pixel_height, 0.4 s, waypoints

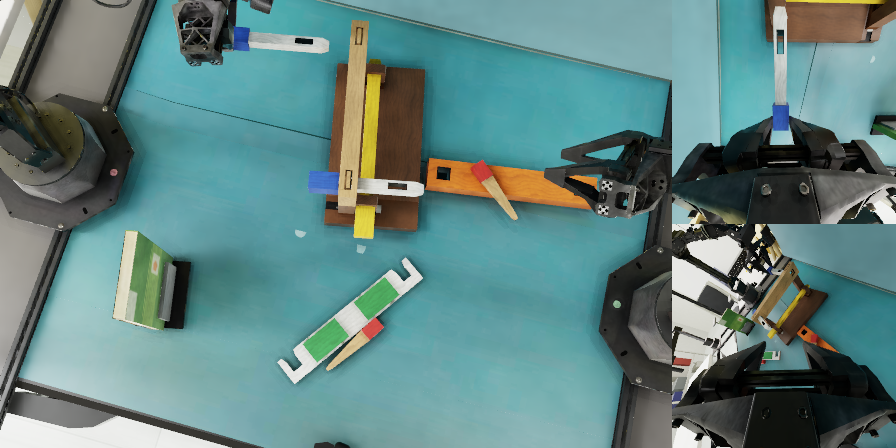R 278 767 261, -83 45 33, 55 59 59, 62. L -149 844 474, 24 97 -3, -7 -1 -100, 23. Camera 979, 0 97 23, 100 0 0

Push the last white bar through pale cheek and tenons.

R563163212500500500501 L242033139501500499477
